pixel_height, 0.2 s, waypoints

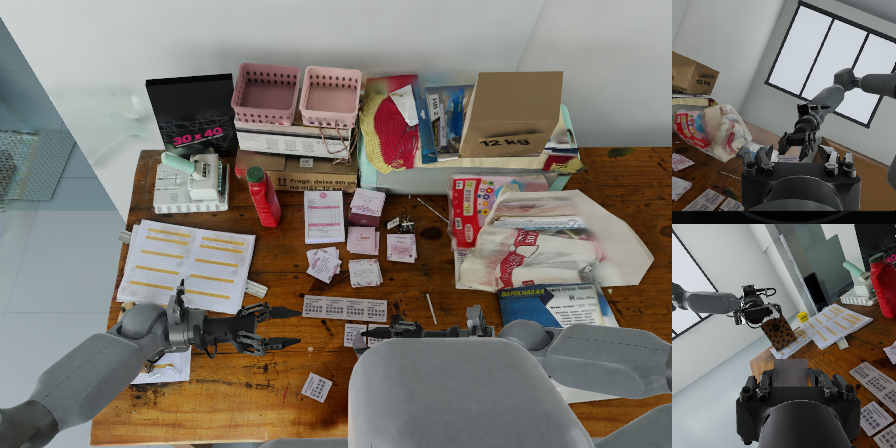R 65 1091 346, -93 33 12, 28 47 84, 50. L -66 1033 358, 100 -3 4, 2 -41 -91, 69. Camera 1297, 1 87 49, 100 -1 0

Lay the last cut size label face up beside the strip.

R356338220501499511489 L300333250495501501501
